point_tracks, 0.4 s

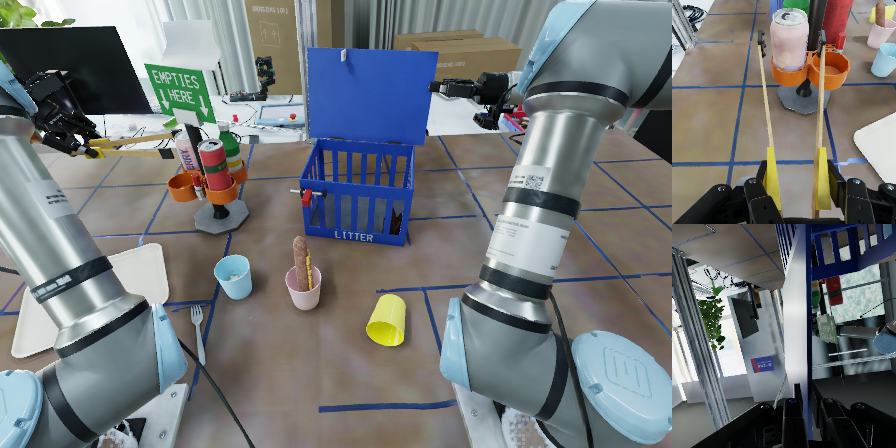R 237 -339 824, -100 -6 6, -9 52 -85, 13. L -616 -198 871, 69 51 51, 3 68 -73, 52. Camera 651, -2 -73 -68
0: (482.0, 88.5, 0.817)
1: (431.1, 85.5, 0.838)
2: (433.2, 87.8, 0.810)
10: (47.3, 116.9, 0.810)
11: (92.6, 155.3, 0.844)
12: (105.9, 141.1, 0.897)

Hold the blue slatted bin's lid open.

0: (482.0, 88.5, 0.817)
1: (431.2, 85.5, 0.838)
2: (433.2, 87.8, 0.810)
10: (41.7, 114.6, 0.805)
11: (87.6, 153.2, 0.840)
12: (101.1, 139.2, 0.892)
